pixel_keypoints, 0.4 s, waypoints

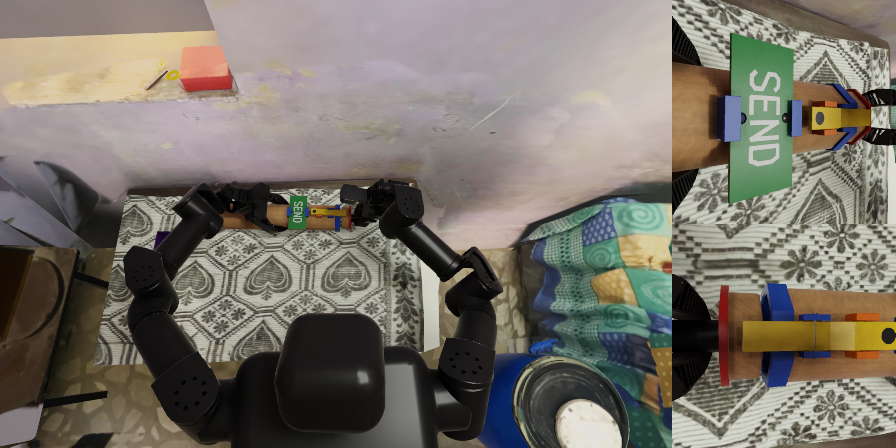R 75 -20 1192, -33 32 89, 2 -94 35, 26. L -164 -20 1201, 71 26 65, -2 94 -35, 78. Camera 1153, -1 -35 -94

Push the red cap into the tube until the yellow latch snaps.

R536471501520497502520486498 L421476500450508502452474498
